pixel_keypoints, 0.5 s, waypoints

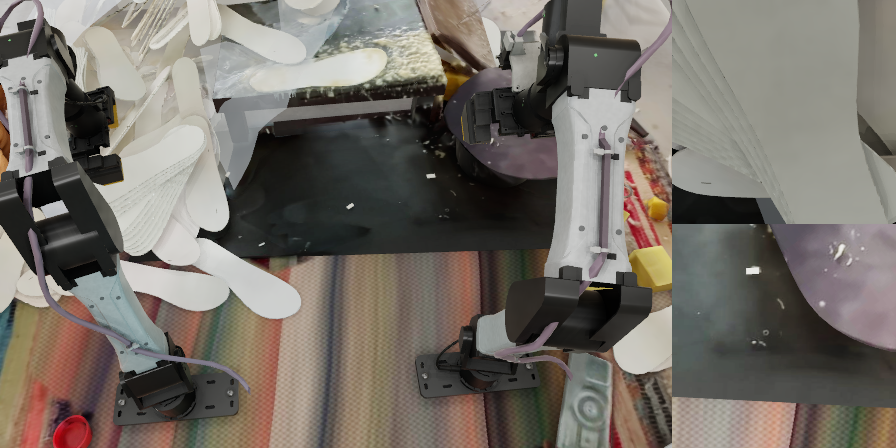R 253 -143 748, -3 5 100, 100 -9 3, 94. L -378 -129 873, 8 34 94, -23 -91 35, 94. Camera 893, -1 -51 -86

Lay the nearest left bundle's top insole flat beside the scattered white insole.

L245336550273357542294428542
